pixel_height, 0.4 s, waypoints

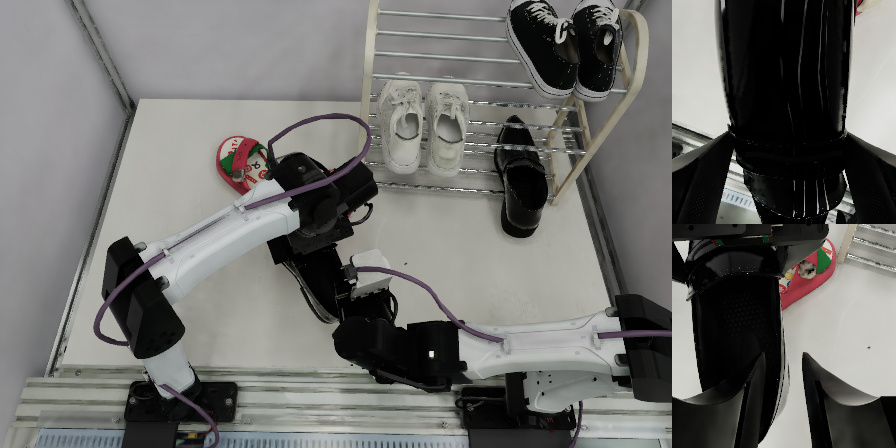R 28 769 334, -31 26 91, 95 -2 33, 28. L -48 767 410, -20 88 43, 91 1 41, 84. Camera 975, 0 86 50, 100 0 0

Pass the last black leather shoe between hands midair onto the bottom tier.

R344272192499508493501 L307243208500500500460
